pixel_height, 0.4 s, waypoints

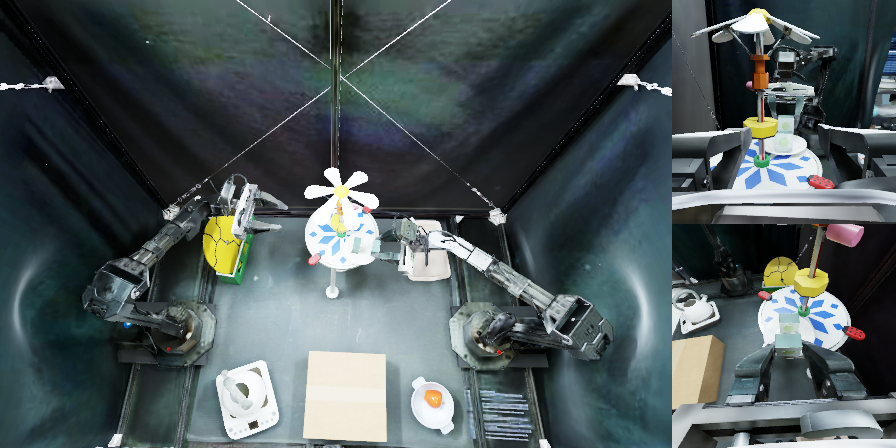R 121 979 396, -87 47 16, 18 -1 98, 35. L -136 897 450, 98 -8 -19, -19 -1 -98, 54. Camera 1250, 1 90 43, 100 -1 0

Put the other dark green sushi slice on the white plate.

R371246271499501501465 L281217353500500500501
